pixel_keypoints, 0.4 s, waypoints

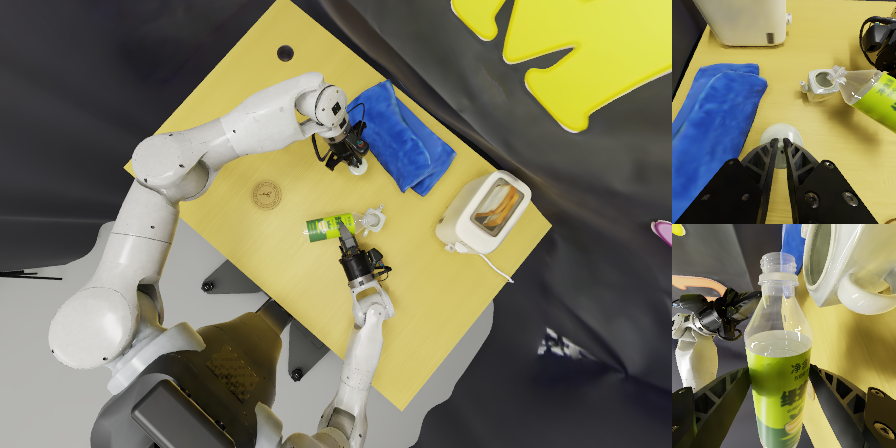R 7 8 802, -36 -92 18, -5 21 98, 63. L 59 -174 784, 38 34 86, -61 79 -4, 7. Camera 905, 0 -6 -100

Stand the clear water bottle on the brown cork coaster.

R516562498501501503501508491 L506373500519414500523407500
